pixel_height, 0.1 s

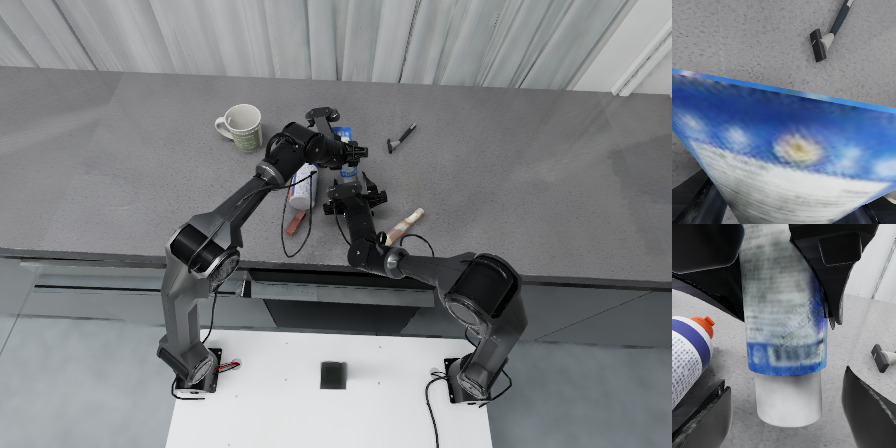R 50 714 511, -12 19 97, 97 -17 16, 60. L 38 671 547, 40 78 49, 92 -35 -20, 44. Camera 795, 2 88 48, 100 -2 0

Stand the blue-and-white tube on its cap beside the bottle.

R353196075498500496501 L346153137505501500456
